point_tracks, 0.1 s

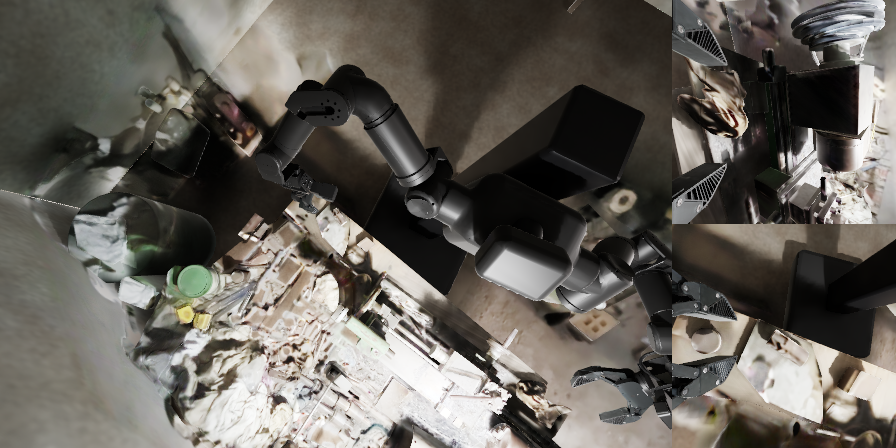R -68 -68 1144, 27 24 93, -33 93 -15, 45. L 672 494 887, -63 58 52, -63 -77 10, 108. Camera 1176, 1 -14 -99
0: (304.8, 193.7, 1.032)
1: (320.0, 196.5, 1.149)
2: (313.8, 213.2, 1.139)
10: (627.0, 389.4, 0.825)
11: (563.1, 383.8, 0.894)
12: (595.5, 422.1, 0.881)

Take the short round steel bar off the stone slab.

0: (312.4, 194.6, 1.021)
1: (328.0, 201.0, 1.136)
2: (318.2, 216.0, 1.126)
